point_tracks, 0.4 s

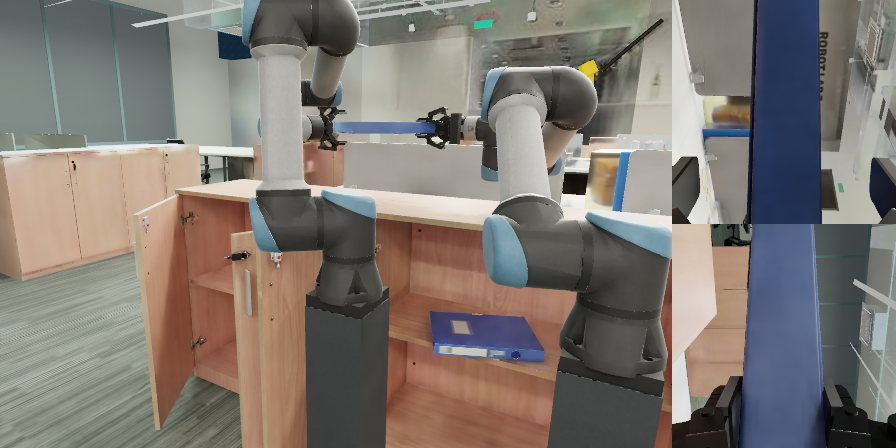R 284 -319 1466, -81 -13 57, 0 -97 -23, 36. L 27 -317 1448, 78 -14 60, -1 -98 -22, 85. Camera 678, 0 -97 -22
0: (456.1, 128.5, 1.397)
1: (420.9, 136.7, 1.472)
2: (421.7, 119.5, 1.459)
10: (314.4, 128.0, 1.375)
11: (344.1, 111.2, 1.436)
12: (344.1, 143.8, 1.459)

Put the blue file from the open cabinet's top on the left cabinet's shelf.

0: (456.1, 128.5, 1.397)
1: (421.1, 131.2, 1.468)
2: (421.4, 125.1, 1.463)
10: (314.2, 128.2, 1.376)
11: (343.9, 117.7, 1.441)
12: (343.9, 137.9, 1.455)
